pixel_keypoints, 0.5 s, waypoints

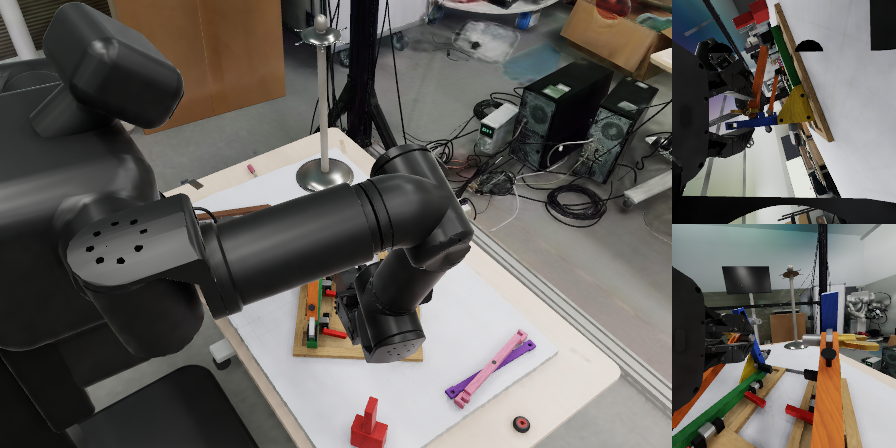R -16 47 1157, -34 -49 80, 0 86 52, 18. L -65 37 1166, 100 3 -3, 4 -91 42, 59. Camera 977, 0 -72 -70

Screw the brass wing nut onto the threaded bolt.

R517587500495528504495541496 L406523501468498502465556500
